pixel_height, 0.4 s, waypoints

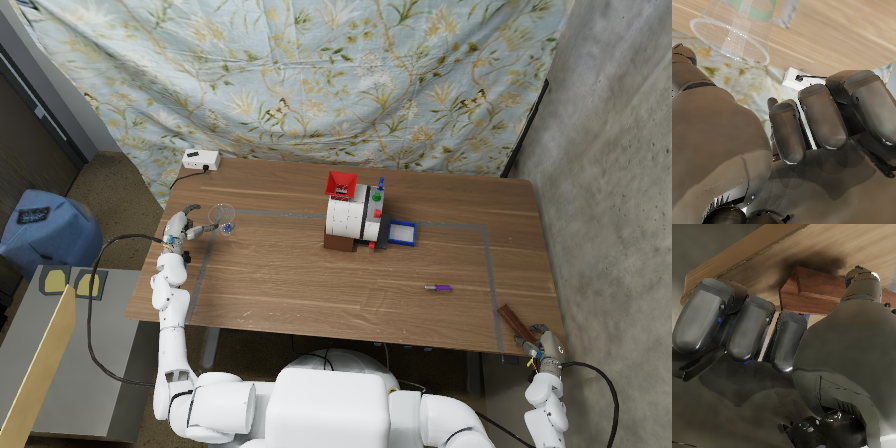R 634 1310 409, -22 86 45, -89 1 -45, 52, tips -43 -142 236, -38 -206 236, -9 -152 134, 12 -153 130, 32 -157 124. L -437 1185 770, 48 71 52, -71 -4 70, 88, tips -66 121 227, -67 226 227, -23 155 127, -2 156 126, 18 164 119. Camera 1329, 1 84 54, 100 -1 0

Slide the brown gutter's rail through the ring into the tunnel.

R525335018500499500448t505490498i504512498m500500500 L206220144500501501503i500500500m500500500
